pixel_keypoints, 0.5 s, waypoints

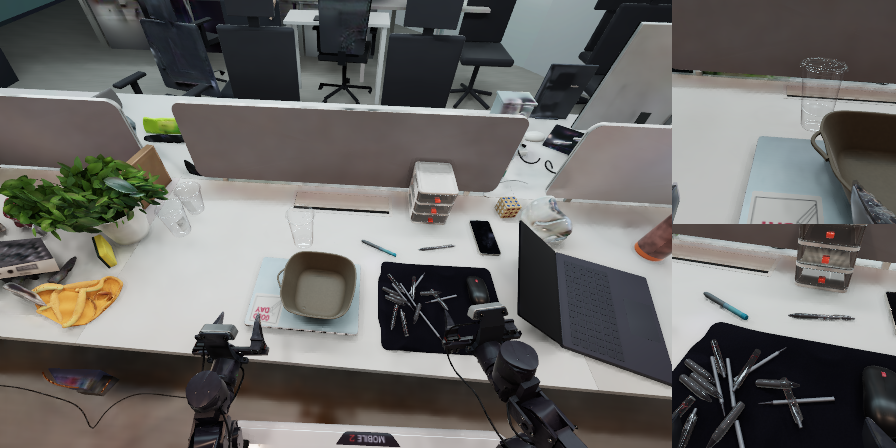R 309 213 727, -11 -53 84, 99 -11 6, 86. L -229 225 721, 4 -73 69, 100 -2 -7, 86. Camera 859, 1 -66 -75

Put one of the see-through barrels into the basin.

R618582555580585573620584565
